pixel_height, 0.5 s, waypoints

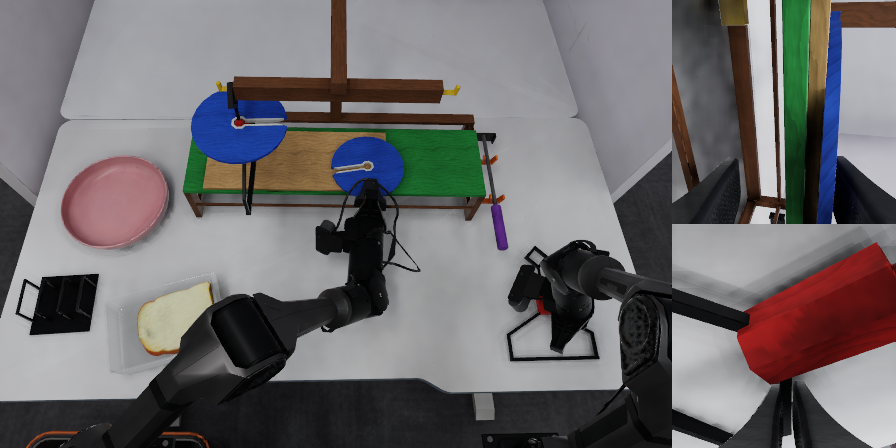R 445 833 226, 42 90 -13, 49 -10 87, 5. L 75 753 444, 9 18 98, 1 -98 18, 44. Camera 849, 2 89 45, 100 -2 0

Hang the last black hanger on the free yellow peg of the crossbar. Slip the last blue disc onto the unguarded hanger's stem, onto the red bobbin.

R573322016500500500495 L368201098497500501499
